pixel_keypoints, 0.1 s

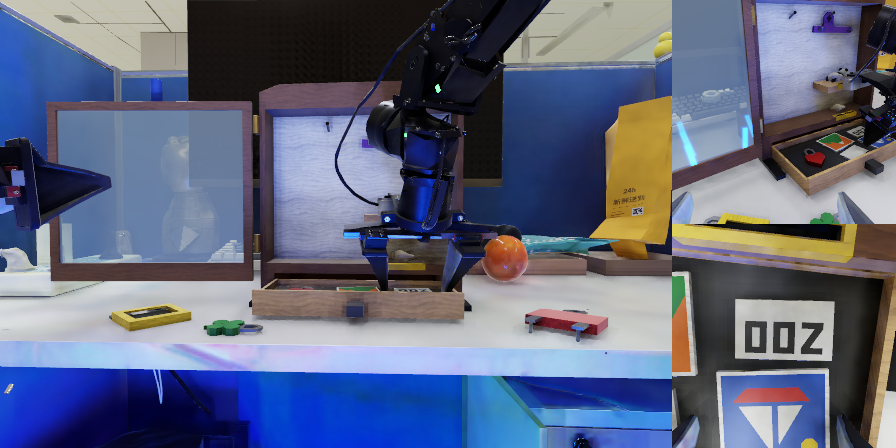R 93 77 507, -2 92 39, 100 1 5, 65. L -224 -35 371, 57 -10 81, 82 1 -57, 68. Camera 124, 0 -100 -3

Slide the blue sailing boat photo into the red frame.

R590458499541602497616601497 L095447500268436496219443503
